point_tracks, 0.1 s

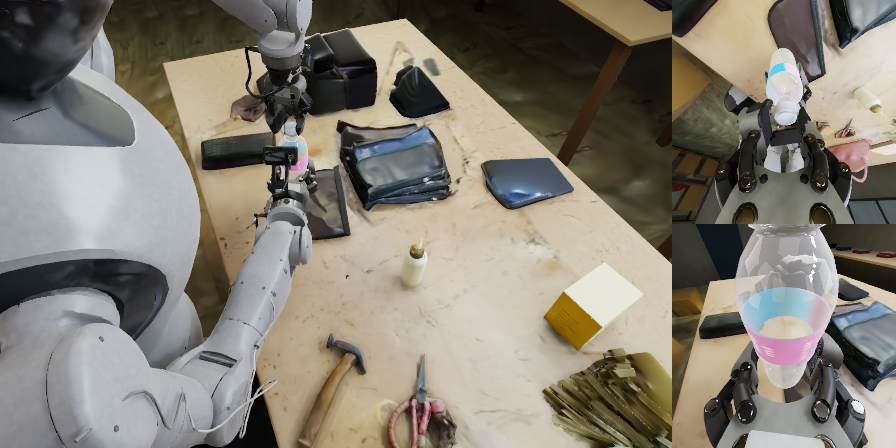R -94 -131 1007, 2 -71 70, 100 1 -2, 69. L -94 -199 901, 0 64 77, 96 21 -18, 31. Camera 831, 0 -63 -78
0: (290.1, 202.3, 0.923)
1: (276.0, 166.9, 1.008)
2: (314.5, 167.4, 1.006)
10: (285.1, 74.9, 0.809)
11: (302.3, 129.5, 0.896)
12: (278.9, 125.4, 0.905)

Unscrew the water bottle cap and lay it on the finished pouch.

0: (290.9, 203.8, 0.925)
1: (281.1, 168.6, 1.010)
2: (311.1, 169.1, 1.009)
10: (284.9, 65.2, 0.797)
11: (298.5, 120.4, 0.886)
12: (281.9, 117.4, 0.893)
